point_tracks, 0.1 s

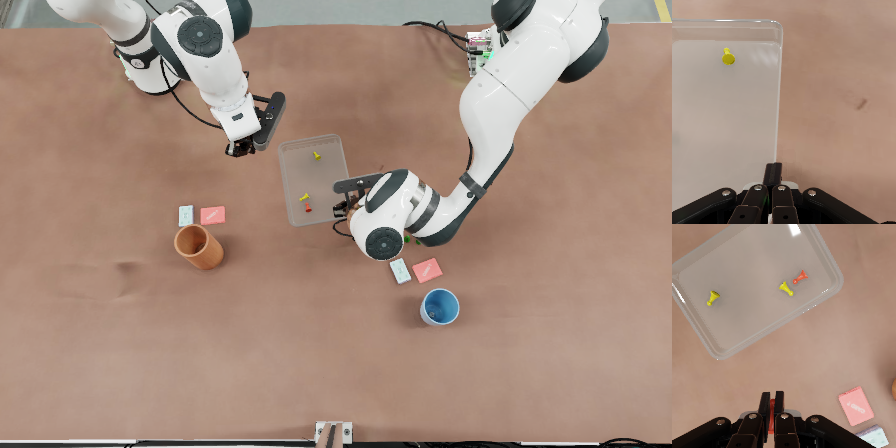R -200 -179 976, 4 32 95, -33 90 -29, 8. L 47 -63 1097, -11 -29 95, 98 -20 6, 2. Camera 1037, -2 -35 -94
0: (237.0, 119.0, 0.863)
1: (252.9, 142.7, 0.980)
2: (248.3, 152.7, 0.972)
10: (361.9, 212.2, 0.983)
11: (358.1, 199.4, 1.098)
12: (349.9, 201.0, 1.097)

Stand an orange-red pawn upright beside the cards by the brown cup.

0: (220.3, 116.9, 0.853)
1: (238.4, 142.9, 0.969)
2: (238.6, 150.5, 0.962)
10: (361.9, 212.2, 0.983)
11: (357.7, 199.5, 1.098)
12: (350.2, 200.9, 1.097)
